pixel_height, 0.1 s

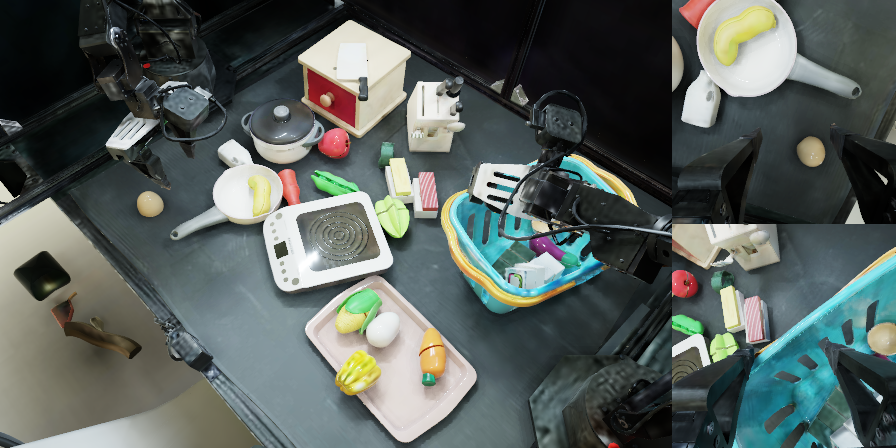R 228 641 512, -14 69 71, 95 28 -9, 60. L -252 671 583, 26 95 -17, -42 -4 -91, 60. Camera 772, 0 82 58, 100 1 0

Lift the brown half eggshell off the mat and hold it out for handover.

L157170102505495512500
